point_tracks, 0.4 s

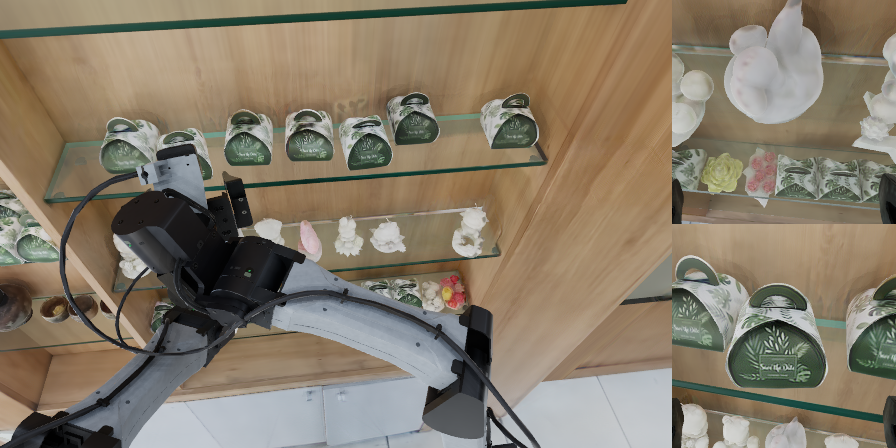R -199 -47 607, -29 -60 74, 95 -25 17, 97. L -205 88 848, -19 -25 95, 97 -18 14, 97. Camera 761, 0 -62 -78
0: (193.2, 245.9, 0.518)
1: (144.0, 199.3, 0.597)
2: (231.8, 178.9, 0.617)
10: (224.0, 296.4, 0.734)
11: (258.4, 264.8, 0.856)
12: (195.5, 276.7, 0.839)

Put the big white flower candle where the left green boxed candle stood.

done
